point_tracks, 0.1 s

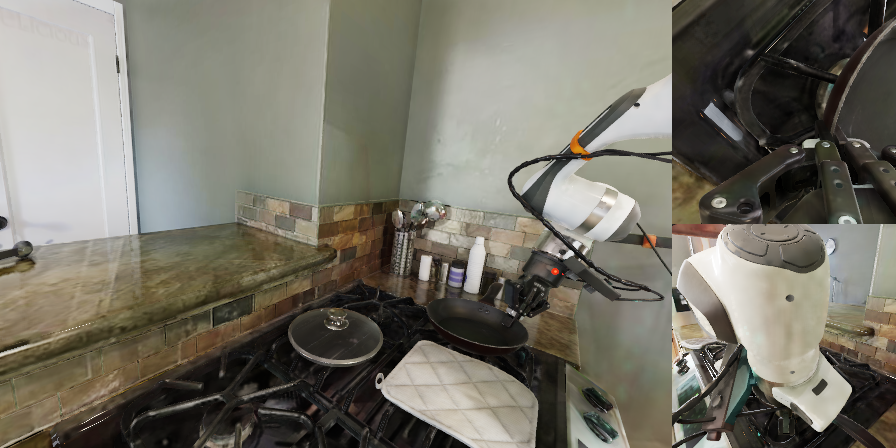R 394 221 637, -52 85 7, -82 -47 -31, 4. Camera 407, 7 -98 -20
0: (539.7, 277.1, 0.629)
1: (513.1, 323.5, 0.641)
2: (506.4, 319.7, 0.633)

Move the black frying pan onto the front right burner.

0: (540.0, 276.8, 0.626)
1: (512.6, 323.1, 0.637)
2: (507.0, 319.8, 0.630)
